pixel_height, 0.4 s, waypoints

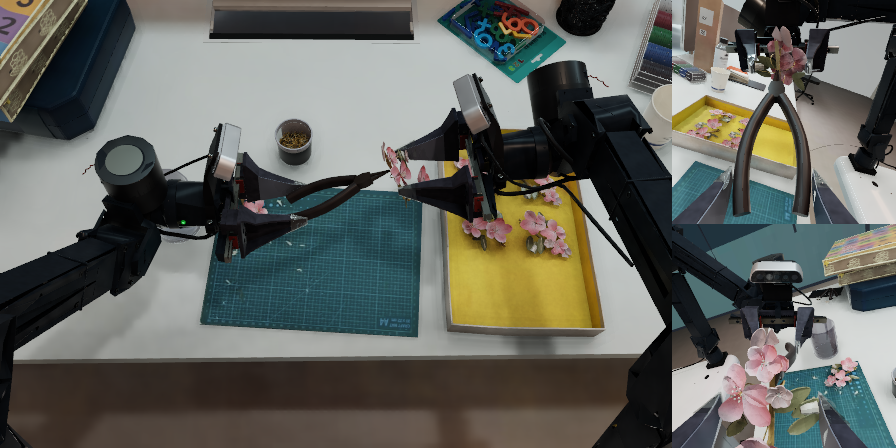R 89 598 351, -98 17 -6, -1 32 95, 59. L -36 645 333, 100 0 2, 2 -31 -95, 49. Camera 851, 1 90 43, 100 -2 0

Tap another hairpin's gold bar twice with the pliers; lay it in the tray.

R407172253500500500487 L284208199500500500481
